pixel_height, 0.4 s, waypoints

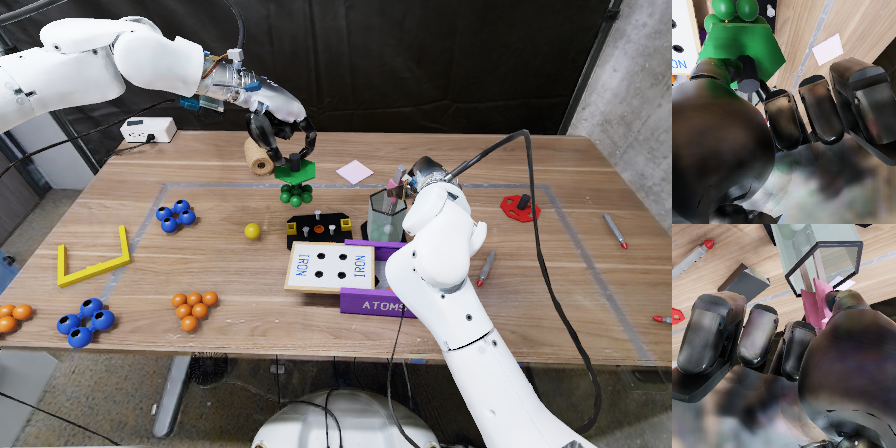R 121 475 541, -39 79 47, -75 3 -66, 19, tips -19 -146 239, -19 -176 240, -3 -138 146, 20 -138 142, 36 -148 131. L -80 396 533, 13 99 -11, 64 0 77, 17, tips -27 154 226, -29 180 227, -6 148 137, 11 154 131, 27 162 117. Camera 631, -1 73 68, 100 1 0

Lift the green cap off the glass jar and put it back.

R398190152500500500505i500499500 L294160235500500500485t500499500i500499500r500500500
